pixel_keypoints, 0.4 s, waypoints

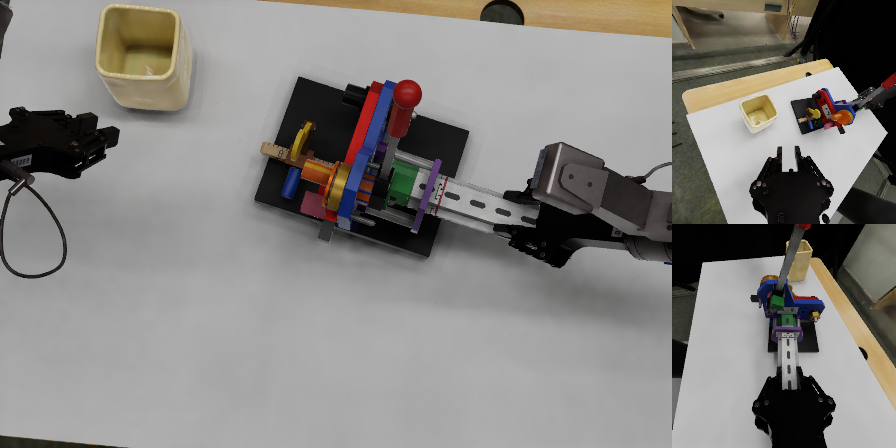R 172 -10 1013, -66 -7 75, 31 -93 18, 26. L -219 -85 952, 59 -25 77, 77 46 -44, 22. Camera 1087, 0 -20 -98

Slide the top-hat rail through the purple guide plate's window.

R772496499664495502671468497 L152400500279378499246346501
